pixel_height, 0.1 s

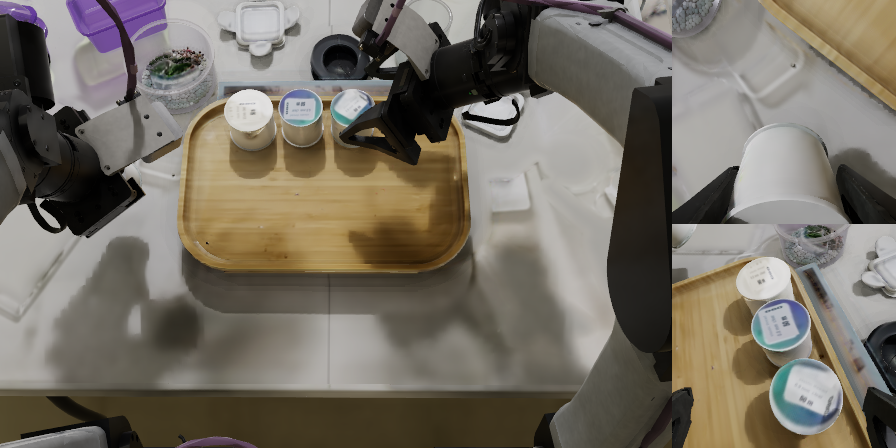R 29 591 371, -78 61 13, 29 17 94, 88. L -230 618 295, 6 94 33, 60 23 -77, 48. Camera 704, 0 93 37, 100 0 0

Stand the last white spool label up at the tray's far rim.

R366082143483529527499 L136148115538489476487
